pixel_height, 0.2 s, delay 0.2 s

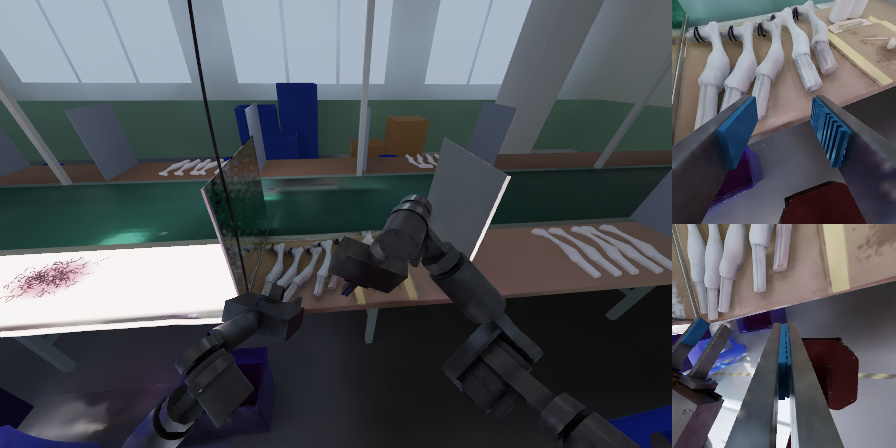R 30 458 378, -31 92 25, 93 35 -11, 0. L -120 511 387, 23 60 76, 96 1 -29, 44. Base. Camera 585, 0 57 82, 100 -1 0

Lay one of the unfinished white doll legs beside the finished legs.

R346290127500500500500 L289300074500500500499 B520500496
